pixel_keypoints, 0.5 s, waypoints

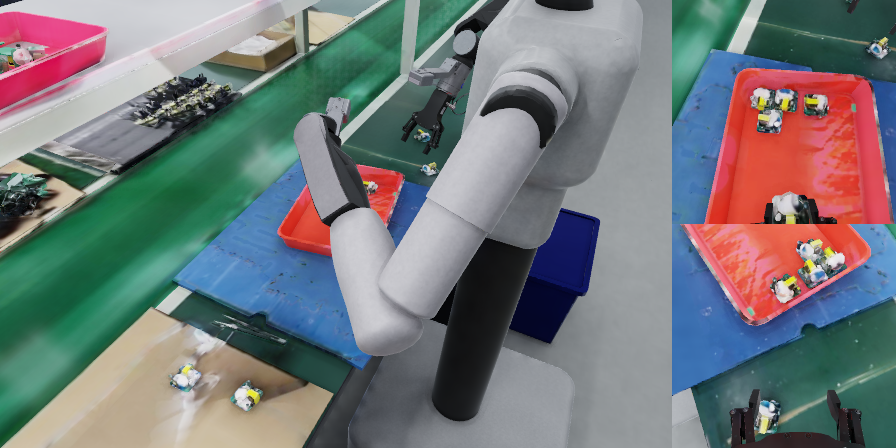R 204 -206 1239, -45 85 28, -61 -52 60, 69. L -1 -50 1052, 10 33 94, 98 13 -15, 36. Camera 715, 0 -77 -64

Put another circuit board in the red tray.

R626316497613393500589368507 L496415523514456518494450520
